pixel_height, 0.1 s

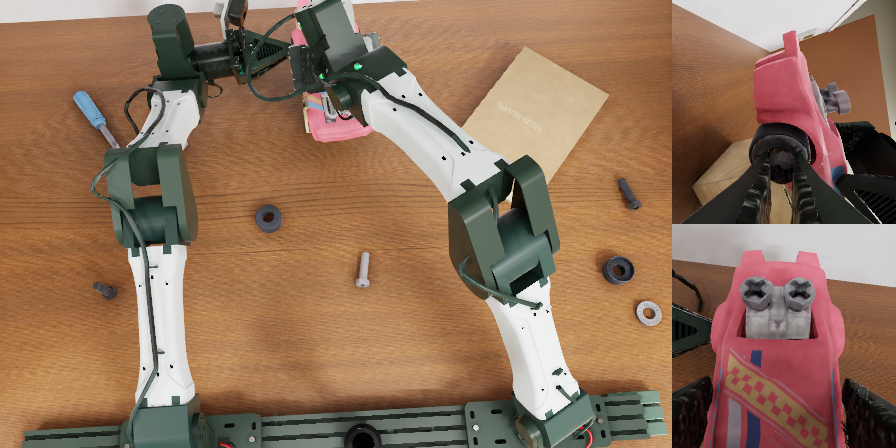R -15 742 541, -12 71 70, 98 0 18, 87. L -96 785 585, 98 2 18, 8 -94 -33, 19. Camera 886, -1 94 33, 100 1 0

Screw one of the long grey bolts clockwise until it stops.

R332059140498500499487 L285052098559502511497
